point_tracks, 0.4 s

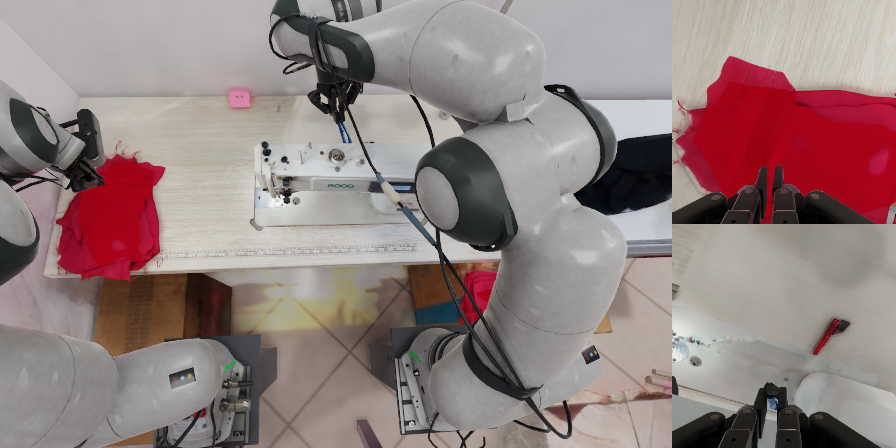R 7 -263 848, 10 55 83, 91 -39 15, 14. L -576 -106 834, -3 31 95, 33 90 -28, 9. Camera 919, 5 -31 -95
0: (333.7, 72.1, 0.748)
1: (332.7, 119.2, 0.845)
2: (345.2, 114.5, 0.850)
10: (61.6, 155.4, 0.720)
11: (98.3, 185.5, 0.830)
12: (96.7, 175.1, 0.838)

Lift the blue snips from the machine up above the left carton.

0: (332.7, 24.5, 0.614)
1: (328.6, 81.8, 0.719)
2: (337.9, 79.8, 0.721)
10: (60.6, 207.9, 0.733)
11: (95.2, 229.1, 0.844)
12: (95.4, 221.4, 0.850)
